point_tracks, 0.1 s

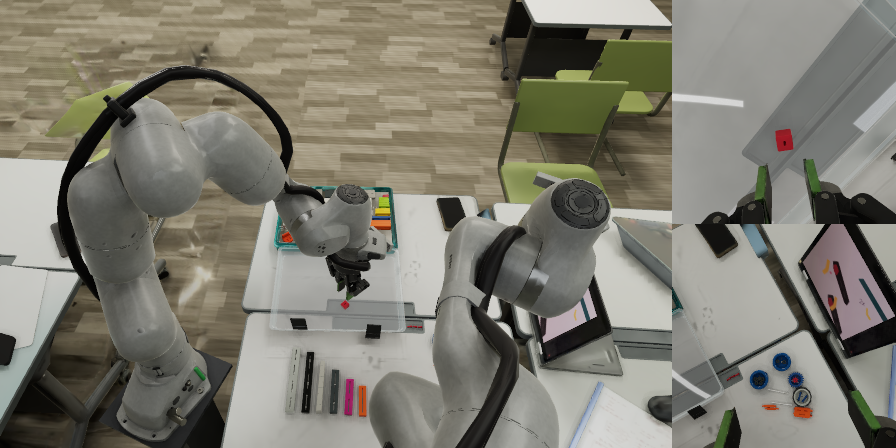R 355 65 908, 16 27 95, 92 30 -24, 87. L 25 174 1240, -3 69 72, 67 55 -50, 30. Camera 1109, 0 -68 -74
0: (537.2, 243.8, 0.794)
1: (493.9, 249.3, 0.921)
2: (551.3, 266.9, 0.895)
10: (347.7, 261.6, 1.154)
11: (352.1, 296.9, 1.227)
12: (339.1, 285.0, 1.253)

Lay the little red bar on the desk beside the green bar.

0: (537.3, 243.8, 0.794)
1: (493.9, 249.3, 0.921)
2: (551.3, 266.9, 0.895)
10: (347.9, 269.2, 1.176)
11: (352.4, 303.3, 1.251)
12: (339.7, 291.4, 1.276)
